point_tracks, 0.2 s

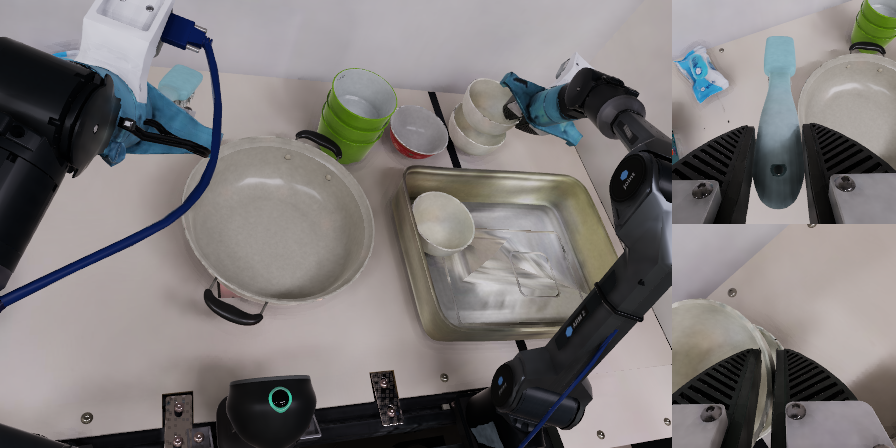R 330 -193 1033, -14 -6 99, 77 62 15, 9. L -182 -104 538, -9 -18 98, 94 31 14, 30. Camera 734, 30 -51 -80
0: (550.5, 108.9, 0.914)
1: (511.0, 113.0, 1.031)
2: (522.6, 123.4, 1.035)
10: (105.5, 113.7, 0.421)
11: (170.8, 123.7, 0.542)
12: (118.5, 105.6, 0.535)

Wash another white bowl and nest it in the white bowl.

0: (543.7, 116.7, 0.929)
1: (507.1, 122.2, 1.047)
2: (515.0, 129.1, 1.050)
10: (105.5, 113.8, 0.421)
11: (155.2, 118.4, 0.540)
12: (134.5, 111.2, 0.537)
